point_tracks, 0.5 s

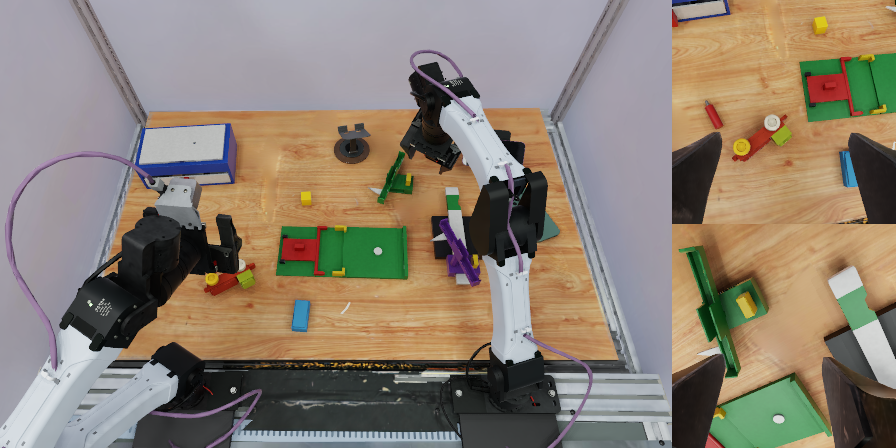R 205 -142 1046, 19 18 97, 83 49 -25, 70. L -217 25 813, 20 -50 84, 98 10 -17, 90. Camera 958, -2 -52 -85
0: (427.5, 142.2, 0.930)
1: (410.0, 151.5, 1.058)
2: (445.5, 170.0, 1.035)
10: (178.5, 279.6, 0.712)
11: (241.7, 241.4, 0.804)
12: (182.5, 234.9, 0.823)

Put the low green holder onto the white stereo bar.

0: (397.6, 147.9, 0.973)
1: (384.0, 153.5, 1.100)
2: (420.6, 166.5, 1.079)
10: (178.5, 279.5, 0.712)
11: (241.7, 241.3, 0.803)
12: (182.6, 234.8, 0.822)
